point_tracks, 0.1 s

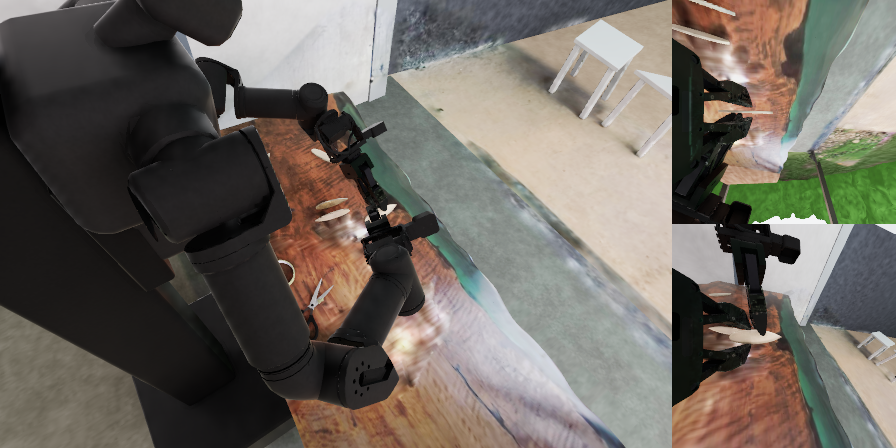R 109 -18 1047, 0 -30 95, 38 88 28, 29. L 125 -43 1061, 51 80 33, 41 11 -90, 21. Camera 960, 0 -56 -83
0: (380.3, 231.2, 0.933)
1: (372.3, 209.3, 1.040)
2: (378.7, 225.2, 1.054)
10: (359.8, 172.5, 1.022)
11: (384.8, 209.3, 1.043)
12: (377.2, 208.2, 1.079)

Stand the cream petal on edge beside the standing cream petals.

0: (380.5, 231.2, 0.933)
1: (373.2, 211.0, 1.042)
2: (378.2, 223.5, 1.053)
10: (360.3, 171.9, 1.022)
11: (383.5, 208.2, 1.052)
12: (379.8, 207.7, 1.070)
